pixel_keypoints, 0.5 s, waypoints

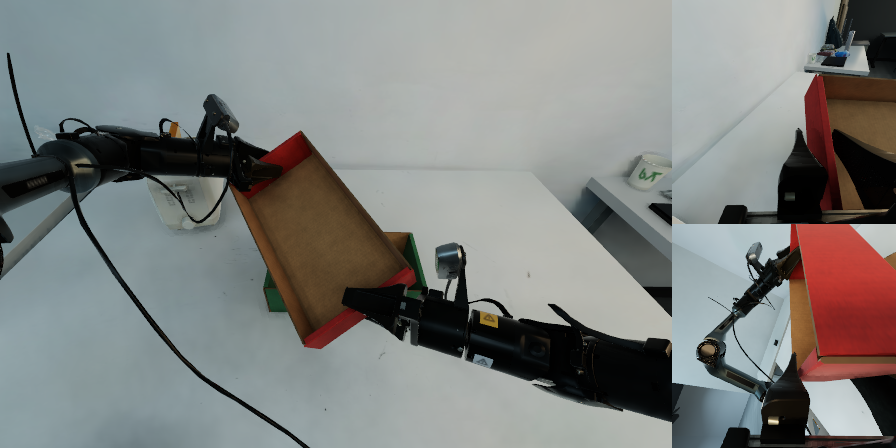R 32 103 371, -91 -15 39, 30 43 85, 58. L -120 -111 520, 78 -6 62, 50 66 -56, 39. Camera 512, 2 -73 -68

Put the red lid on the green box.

R622658497518610499529624482 L312406271405452345387429364
